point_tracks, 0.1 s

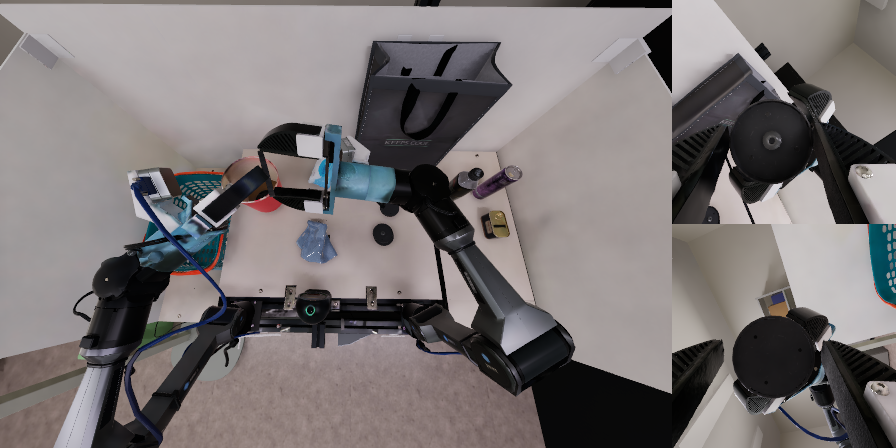R -102 -85 311, -99 -12 -1, -8 58 81, 85. L -125 -78 304, 75 -66 7, 34 28 -90, 71. Camera 690, 0 -28 -96
0: (346.5, 181.6, 0.312)
1: (267.6, 142.9, 0.268)
2: (279.7, 195.0, 0.353)
10: (199.5, 224.8, 0.295)
11: (257.7, 177.1, 0.263)
12: (259.6, 174.5, 0.345)

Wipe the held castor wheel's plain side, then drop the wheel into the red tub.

0: (348.7, 181.3, 0.313)
1: (270.3, 142.4, 0.269)
2: (281.9, 194.8, 0.355)
10: (197.0, 225.6, 0.293)
11: (255.4, 177.5, 0.268)
12: (257.5, 174.8, 0.335)
